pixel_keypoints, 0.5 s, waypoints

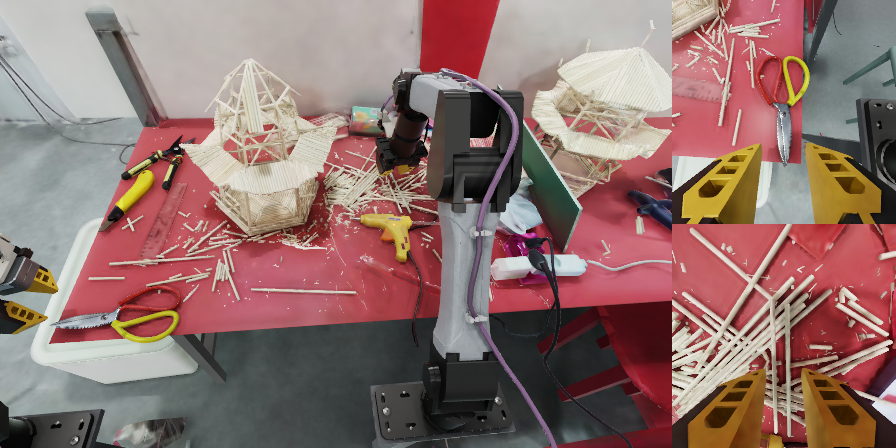R 136 -129 807, -8 45 89, 97 -16 17, 30. L -452 122 522, 58 43 69, 15 78 -61, 40. Camera 589, 4 -62 -79

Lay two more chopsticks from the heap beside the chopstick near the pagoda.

R566379523542430519564424521 L120580500201647497218590502
